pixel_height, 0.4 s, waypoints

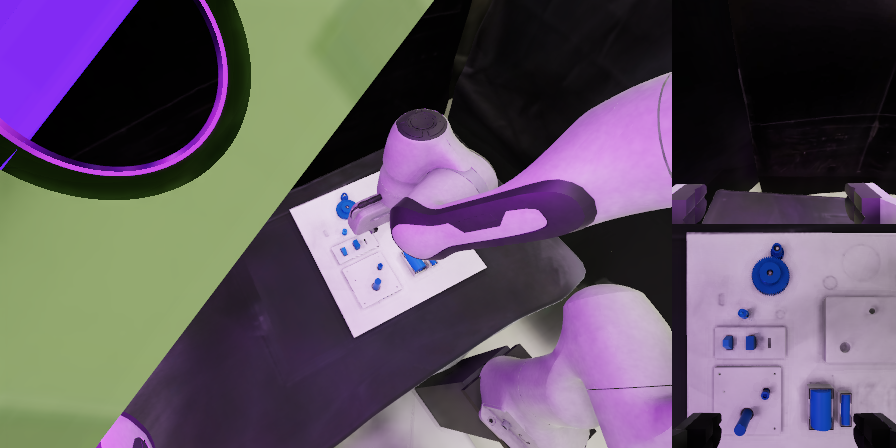R 119 632 343, 0 100 0, 90 0 44, 76. L -303 318 118, -48 53 70, 83 2 56, 78. Camera 813, 0 89 46, 100 0 0

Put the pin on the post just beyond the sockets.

done
